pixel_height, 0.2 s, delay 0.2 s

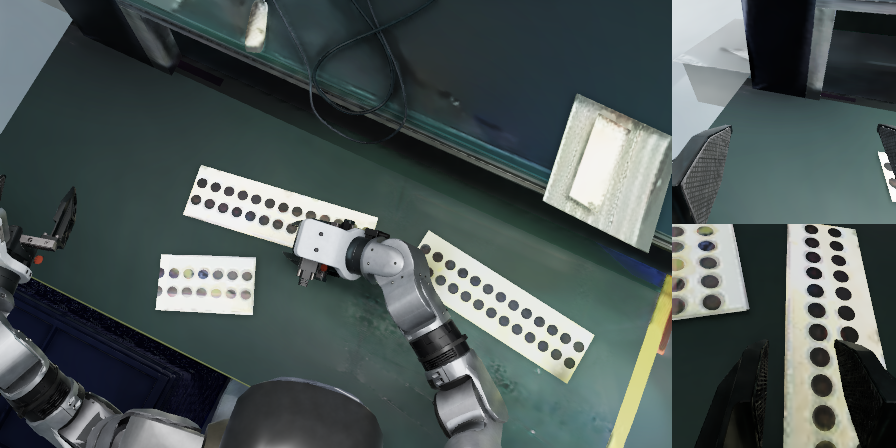R -58 919 192, -78 54 30, 28 -13 95, 36. L -355 777 227, 18 26 95, 98 -1 -18, 82. Camera 959, 0 97 23, 100 0 0

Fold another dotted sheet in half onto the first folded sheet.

R297244015497503490501 L035188182500500500500
